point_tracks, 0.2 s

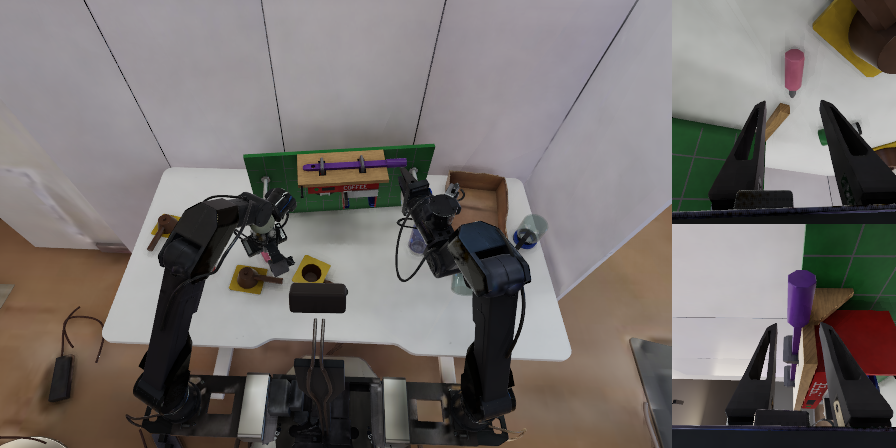R 162 -117 970, -32 -79 53, 1 55 83, 34. L -192 64 1076, -13 34 93, -87 41 -27, 42. Camera 992, 0 -57 -82
0: (423.7, 214.2, 0.907)
1: (403.7, 168.9, 0.947)
2: (400.8, 183.4, 0.993)
10: (263.6, 233.8, 0.964)
11: (254.8, 252.6, 1.067)
12: (275.9, 242.8, 1.084)

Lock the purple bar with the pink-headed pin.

0: (423.7, 214.2, 0.907)
1: (403.7, 168.8, 0.947)
2: (400.8, 183.5, 0.993)
10: (264.0, 238.9, 0.988)
11: (255.1, 257.1, 1.091)
12: (275.8, 247.5, 1.108)
